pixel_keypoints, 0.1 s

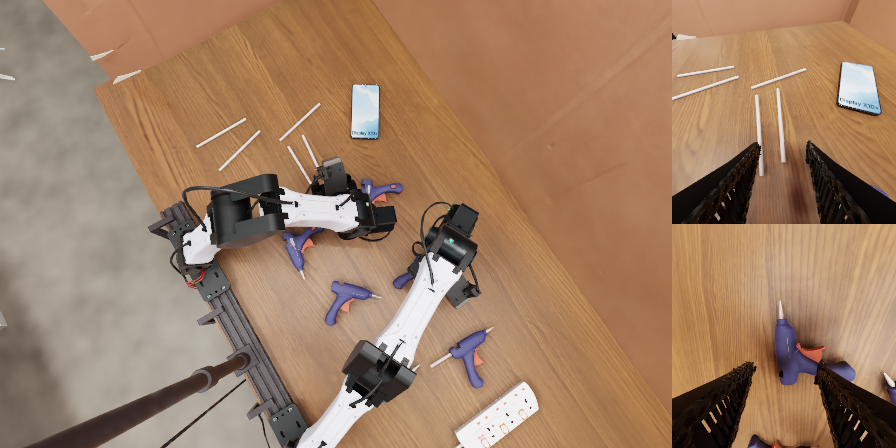R 231 107 927, 18 30 94, -80 60 -4, 61. L -24 -114 979, -28 -66 69, 95 -31 9, 45. Camera 999, 1 -21 -98

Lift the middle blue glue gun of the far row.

R605555506615555506586590504 L502475507500423506477433507
